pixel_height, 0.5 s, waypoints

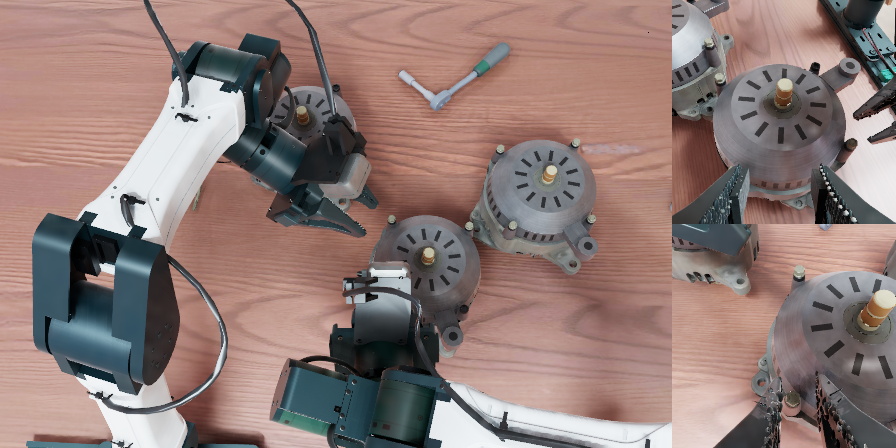R 3 758 194, 3 59 81, 100 -3 -2, 18. L -22 725 282, 75 56 -35, -38 -7 -92, 29. Camera 921, -6 93 35, 100 7 0

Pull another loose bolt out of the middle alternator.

R384300159501501501501 L393224194503514490501
